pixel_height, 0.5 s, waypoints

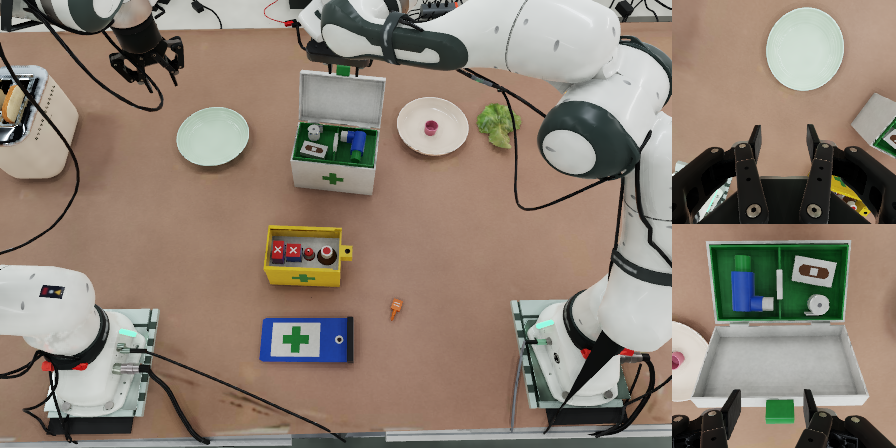R 16 792 776, 1 99 13, -99 -1 15, 58. L -366 741 689, 0 100 0, 94 0 35, 49. Camera 1070, 0 90 44, 100 0 0

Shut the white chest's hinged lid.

R343059277502497498499 L162084329500500500501
